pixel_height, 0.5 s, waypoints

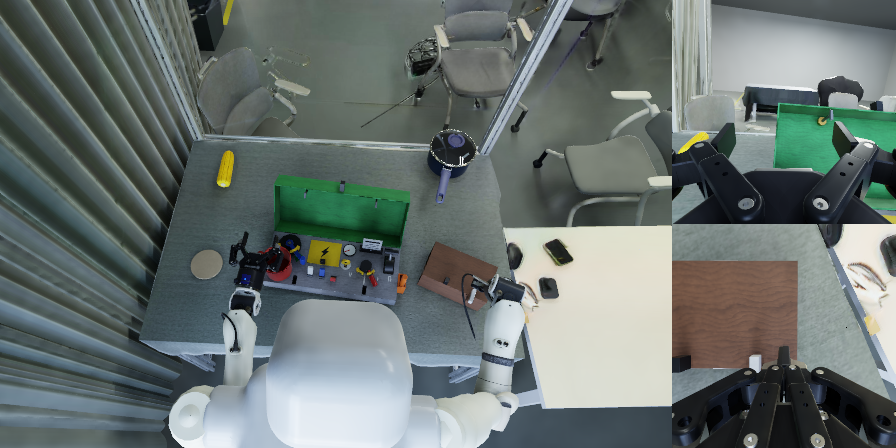R 455 1137 381, 15 94 31, 90 0 -43, 0. L -210 1054 526, 16 -11 98, 98 -9 -17, 88. Camera 1273, 1 88 47, 100 -1 0

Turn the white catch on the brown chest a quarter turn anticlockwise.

R479291113500500500501
